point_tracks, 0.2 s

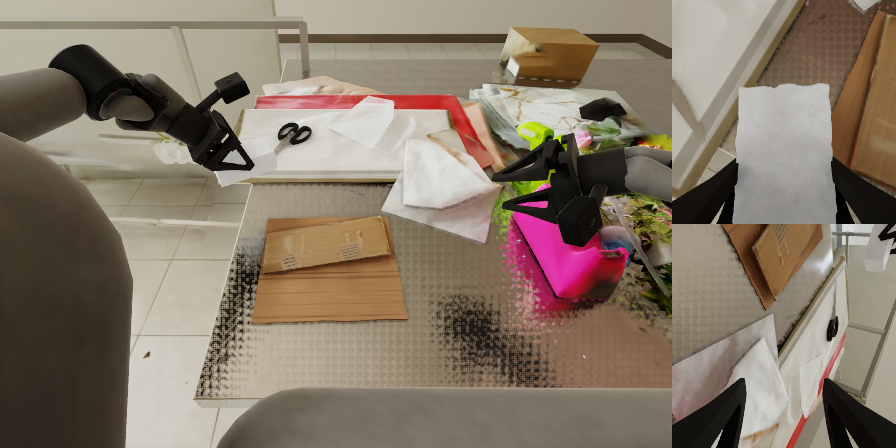R 248 -49 485, -72 11 68, -51 -76 -41, 48. L -168 -121 599, 57 31 76, 47 64 -61, 49. Base. Camera 482, 0 -69 -72
0: (611.9, 172.6, 0.403)
1: (512.7, 208.7, 0.499)
2: (498.9, 171.7, 0.471)
10: (181.5, 120.6, 0.508)
11: (248.7, 167.4, 0.578)
12: (237.4, 147.5, 0.620)
base: (0.000, 0.000, 0.000)

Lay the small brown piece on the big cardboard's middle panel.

0: (611.9, 172.6, 0.403)
1: (512.9, 209.2, 0.499)
2: (498.7, 171.1, 0.471)
10: (183.7, 121.2, 0.505)
11: (250.3, 167.6, 0.577)
12: (240.0, 148.9, 0.616)
